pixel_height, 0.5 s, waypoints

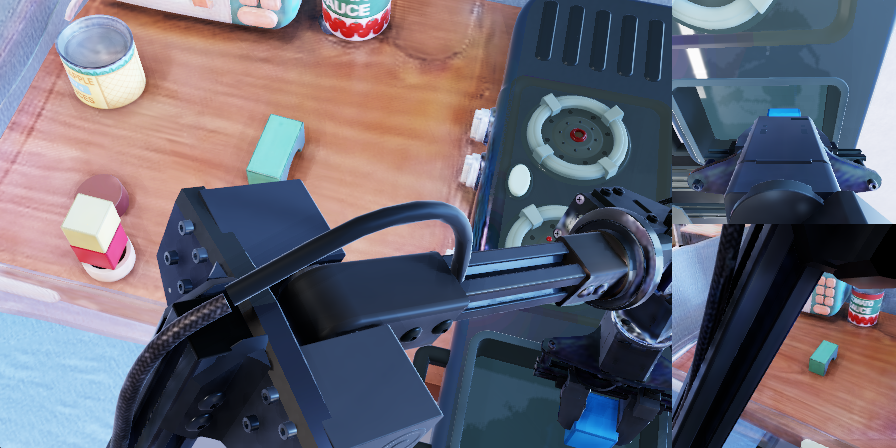R 176 553 163, -8 95 -29, 96 0 -28, 29. Camera 611, 0 87 49, 100 0 0

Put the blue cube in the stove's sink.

R596419043499500500471
